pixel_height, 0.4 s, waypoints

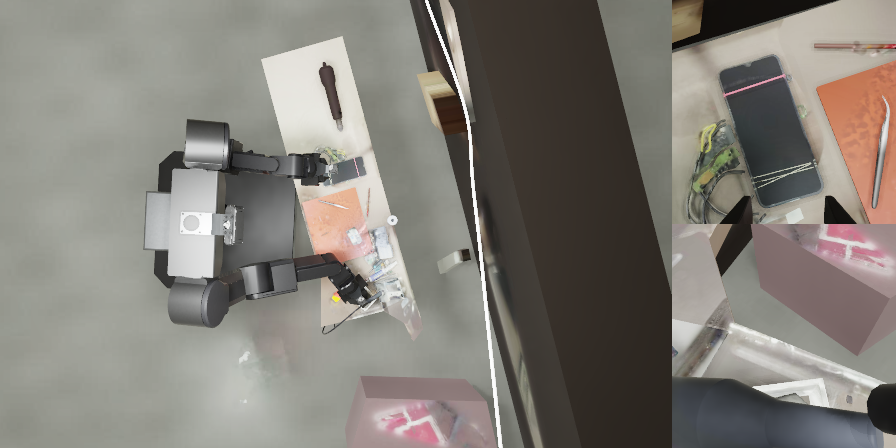R 159 1978 -277, 53 57 -63, -77 1 -64, 19. L 23 1834 168, 58 81 -3, -5 0 -100, 31. Base. Camera 2005, 3 100 0, 100 -3 0

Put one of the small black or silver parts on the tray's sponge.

R362301035500501501501 L326172171500500500501 B500500500
